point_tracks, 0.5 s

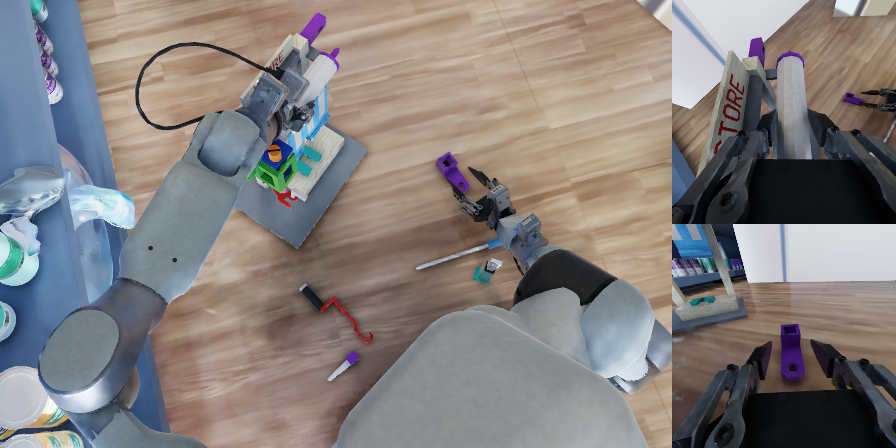R 283 -107 1475, -53 -68 52, 83 -53 16, 57. L -62 -231 1177, 30 -41 86, 82 57 -2, 43. Camera 1433, 0 -27 -96
0: (495.6, 212.1, 1.413)
1: (447.3, 185.5, 1.469)
2: (474.6, 168.0, 1.481)
10: (276.3, 113.2, 1.073)
11: (316.1, 105.9, 1.176)
12: (287.4, 86.1, 1.177)

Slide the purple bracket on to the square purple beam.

0: (490.0, 205.6, 1.423)
1: (443.5, 178.5, 1.479)
2: (468.4, 162.8, 1.490)
10: (276.3, 113.1, 1.073)
11: (306.3, 99.0, 1.176)
12: (297.2, 92.8, 1.177)
